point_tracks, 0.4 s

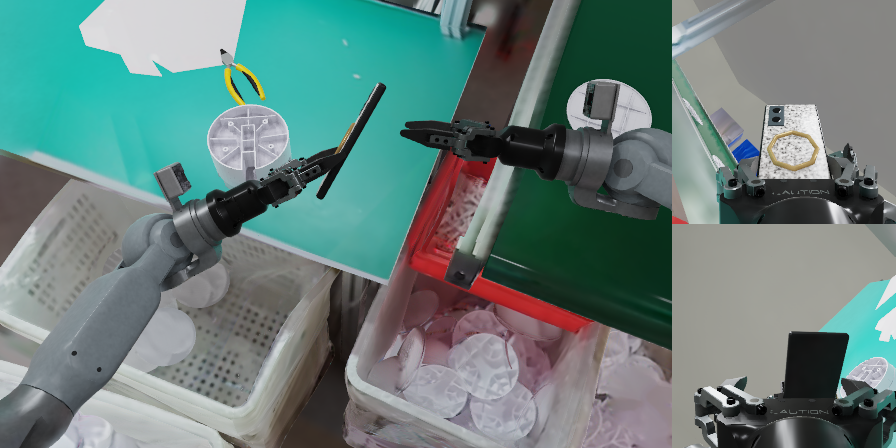R 83 -120 745, -98 -18 12, 17 -25 95, 101. L 7 -95 791, 89 -44 -16, -5 25 -97, 76. Camera 865, 0 -47 -88
0: (499.7, 143.8, 0.730)
1: (399.5, 133.3, 0.687)
2: (405.6, 123.5, 0.802)
10: (263.3, 192.8, 0.810)
11: (340.0, 157.6, 0.745)
12: (343.1, 148.1, 0.838)

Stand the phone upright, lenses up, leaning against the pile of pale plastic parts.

0: (499.0, 145.1, 0.732)
1: (399.2, 133.7, 0.690)
2: (405.4, 124.3, 0.805)
10: (263.5, 193.3, 0.804)
11: (335.3, 153.7, 0.738)
12: (343.8, 146.9, 0.810)
